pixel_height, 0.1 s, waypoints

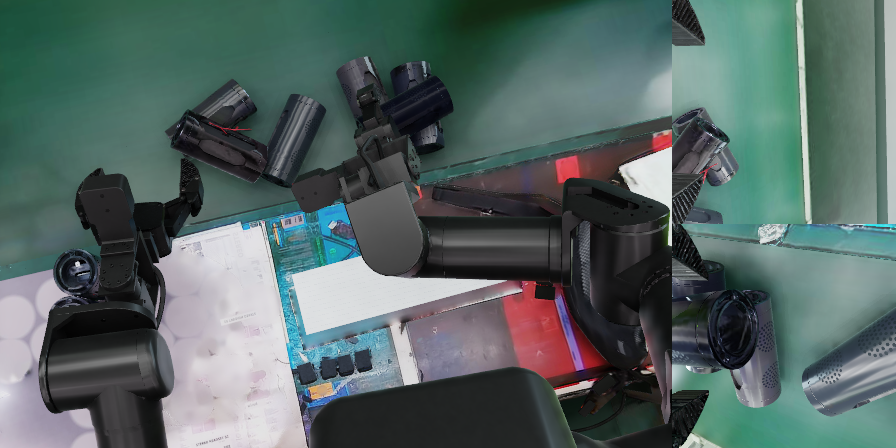R 80 1119 362, 11 81 57, -44 -48 76, 94. L -262 1002 265, -9 57 82, 99 -1 12, 105. Camera 1206, 0 98 18, 100 0 0

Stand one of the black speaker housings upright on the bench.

R387120065500501500499 L145164203500500500500
